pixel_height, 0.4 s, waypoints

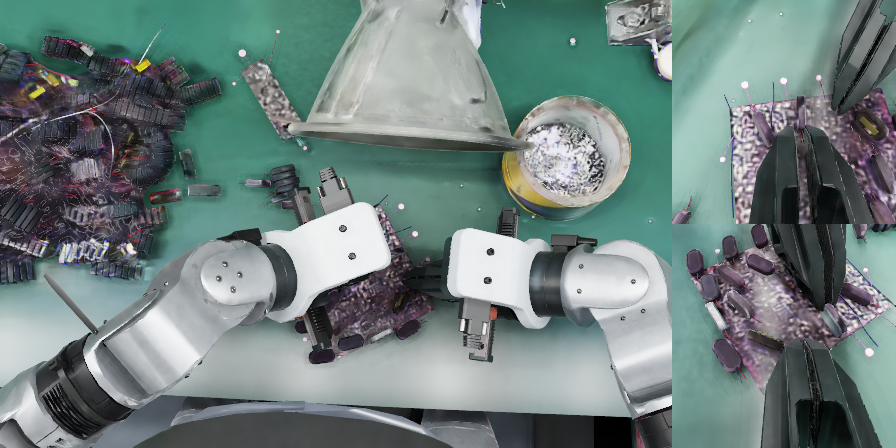R 66 699 95, -82 56 11, 13 -1 99, 0. L 32 692 114, 68 69 24, 32 1 -95, 4. Camera 711, 0 98 20, 100 0 0

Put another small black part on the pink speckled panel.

R417284009499501498500 L373258017500499501515
